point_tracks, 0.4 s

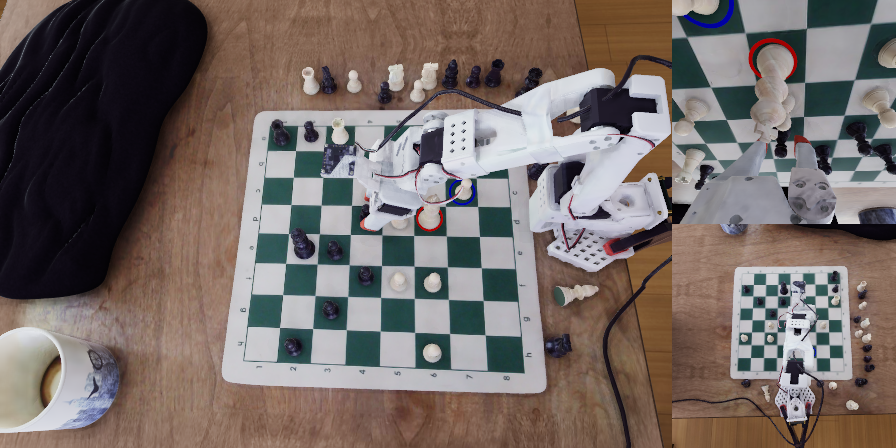R 41 -15 588, -32 28 91, -12 94 -33, 23. Camera 575, -9 -36 -93
0: (417.7, 174.0, 0.480)
1: (372.3, 195.1, 0.595)
2: (368.8, 228.6, 0.581)

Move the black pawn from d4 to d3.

0: (415.0, 180.6, 0.477)
1: (368.9, 200.9, 0.593)
2: (366.0, 234.8, 0.578)
